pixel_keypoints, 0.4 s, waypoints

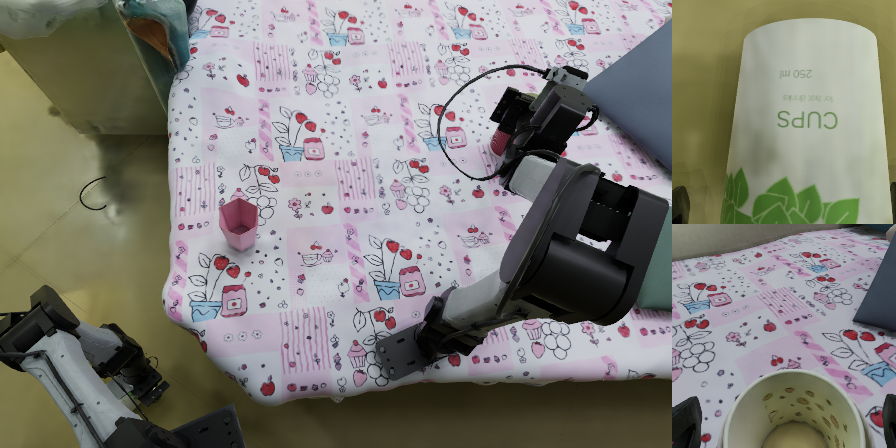R 376 -228 719, 38 -65 65, 91 41 -12, 90. L -506 426 1002, -20 67 72, -81 -52 26, 97. Camera 1161, 8 -41 -91

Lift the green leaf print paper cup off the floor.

R702365447676299452732331453 L279739479290723505319771495
